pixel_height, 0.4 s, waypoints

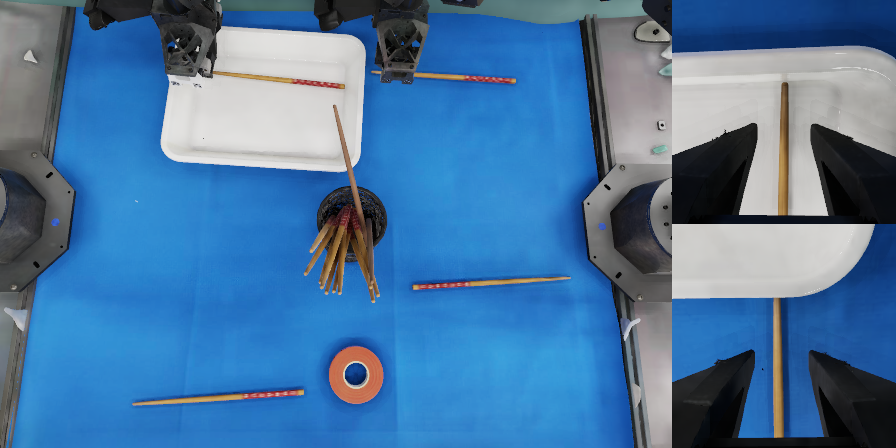R 100 628 399, 0 100 1, 6 -1 100, 28. L -188 632 393, 0 100 0, 11 0 99, 28. Camera 665, 2 98 21, 100 -2 0

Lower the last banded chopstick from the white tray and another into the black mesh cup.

R390071011499500499501 L214071014500500500501
